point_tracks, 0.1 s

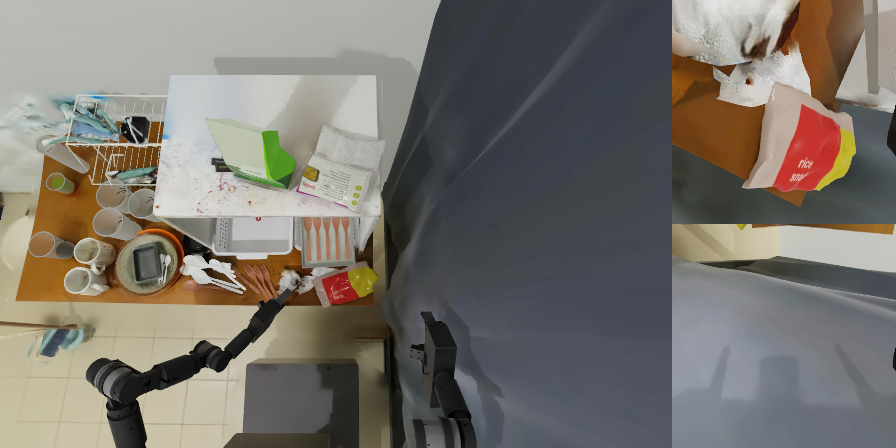R 220 265 938, -1 -34 94, -2 -94 -34, 86. L -183 266 1346, 53 -49 69, 36 -61 -70, 86. Camera 1458, 0 -25 -97
0: (438.4, 365.6, 0.825)
1: (424.4, 350.0, 0.956)
2: (427.1, 313.5, 0.920)
10: (261.1, 322.1, 1.263)
11: (288.0, 292.2, 1.309)
12: (280.0, 306.4, 1.383)

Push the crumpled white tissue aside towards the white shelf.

0: (439.5, 366.1, 0.824)
1: (425.3, 350.5, 0.955)
2: (428.1, 313.9, 0.919)
10: (262.8, 321.8, 1.279)
11: (288.6, 291.8, 1.327)
12: (280.9, 306.3, 1.400)
